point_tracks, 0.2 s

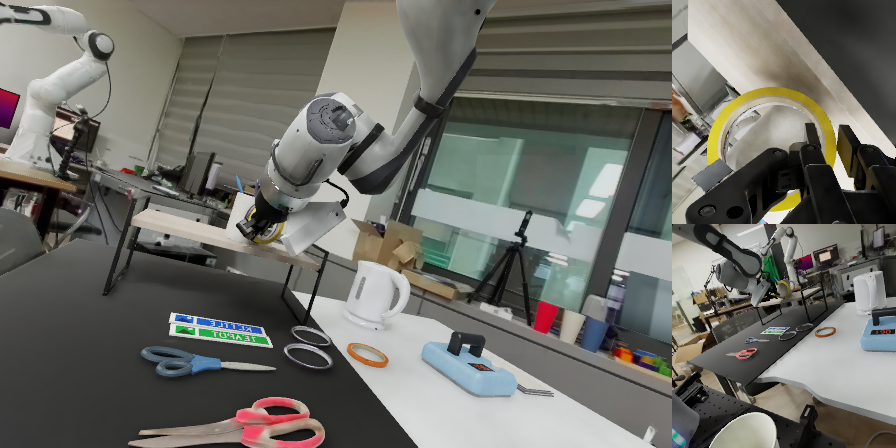R -165 17 689, -46 43 77, -63 46 -63, 21. Camera 264, 30 -95 0
0: (275.1, 204.4, 0.597)
1: (264.1, 227.4, 0.702)
2: (248.7, 236.7, 0.676)

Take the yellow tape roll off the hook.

0: (273.8, 204.6, 0.597)
1: (259.1, 229.9, 0.696)
2: (251.5, 234.5, 0.683)
